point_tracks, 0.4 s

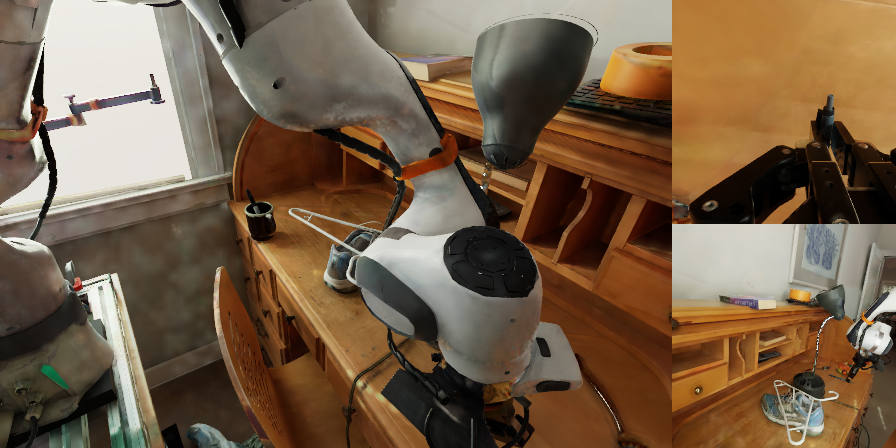R 199 274 503, 24 73 64, -61 -40 69, 8. Camera 547, 0 -85 -53
0: (479.1, 381.5, 0.426)
1: (487.0, 427.9, 0.493)
2: (469.6, 412.5, 0.512)

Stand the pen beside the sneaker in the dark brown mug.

0: (468.7, 372.7, 0.423)
1: (472.1, 419.0, 0.493)
2: (459.6, 407.7, 0.507)
